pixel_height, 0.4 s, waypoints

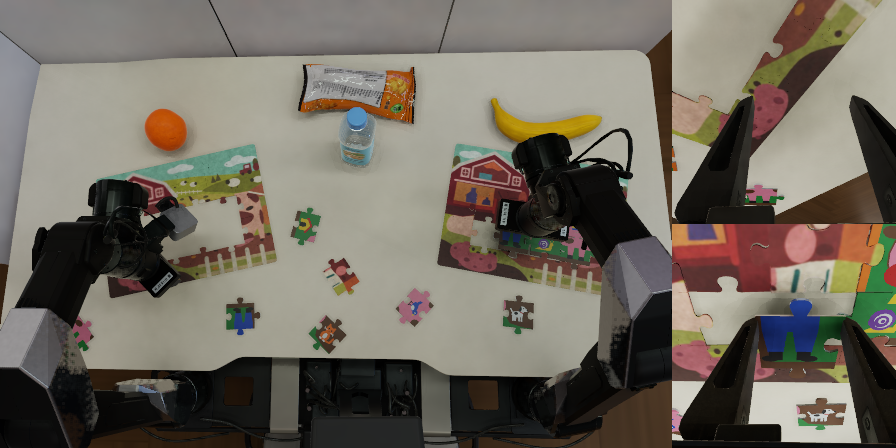R 268 817 145, -1 100 -1, 98 0 -19, 50. L -331 784 79, 0 100 0, 72 -1 -70, 59. Camera 849, -5 98 19, 100 5 0

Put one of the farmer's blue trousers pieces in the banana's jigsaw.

R521229026500501500493 L164268065500500500499
